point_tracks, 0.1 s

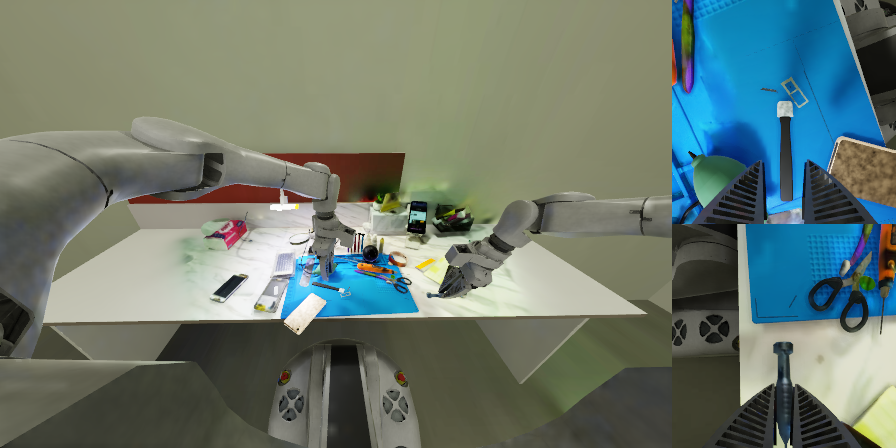R 367 235 657, -26 75 61, 5 -62 78, 14. L -30 182 715, 1 87 50, -32 47 -82, 36. Base. Camera 592, 0 -87 -50
0: (467.8, 272.1, 0.584)
1: (446.2, 298.0, 0.644)
2: (442.2, 288.9, 0.670)
10: (326.8, 247.0, 0.655)
11: (325.0, 278.6, 0.692)
12: (330.3, 268.3, 0.737)
base: (0.000, 0.000, 0.000)

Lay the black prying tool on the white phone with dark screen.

0: (469.2, 272.1, 0.584)
1: (446.5, 296.1, 0.648)
2: (444.1, 290.8, 0.664)
10: (326.9, 246.6, 0.654)
11: (325.2, 278.1, 0.692)
12: (330.5, 267.9, 0.737)
